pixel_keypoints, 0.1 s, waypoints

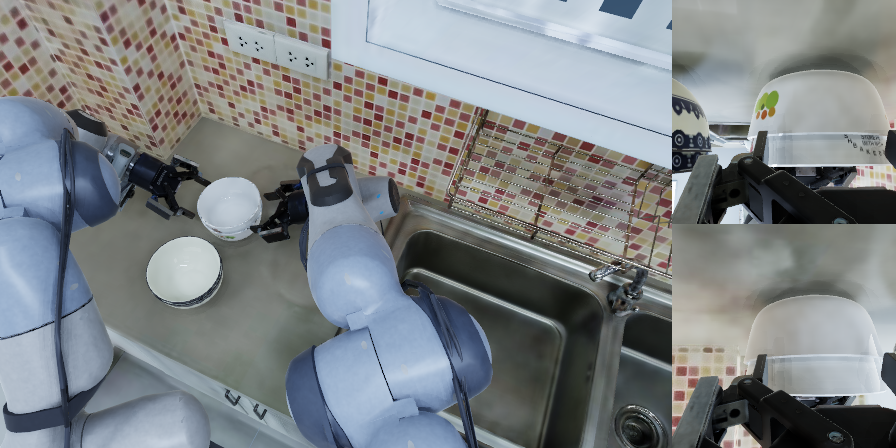R -176 -24 1066, -83 9 55, -25 82 -51, 88. L -308 -52 1085, 83 46 32, 26 -82 51, 88. Camera 962, 0 -53 -85

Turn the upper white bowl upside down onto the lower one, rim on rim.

R464473497430453497414510497 L319428500376441498359493502
